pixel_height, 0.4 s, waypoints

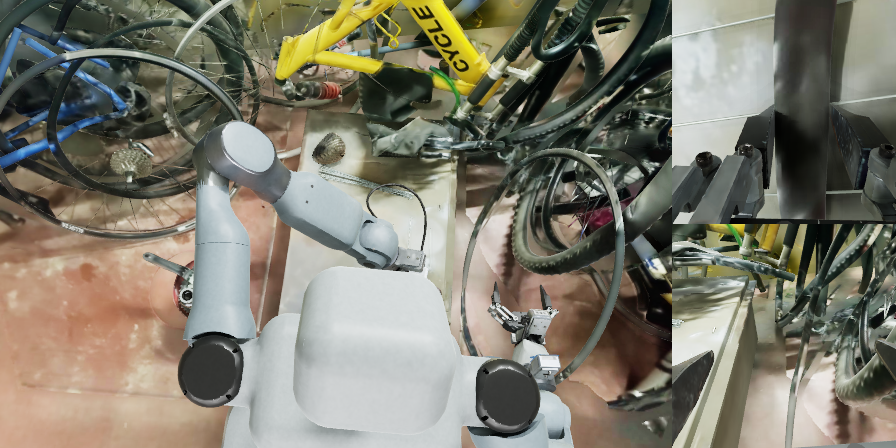R 428 1107 243, 8 31 95, 100 -1 -8, 101. L 190 1248 270, 33 94 -9, -26 0 -97, 35. Camera 1526, 1 94 33, 100 -1 0

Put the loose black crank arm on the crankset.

R518283419500500500500 L406282307500500500484
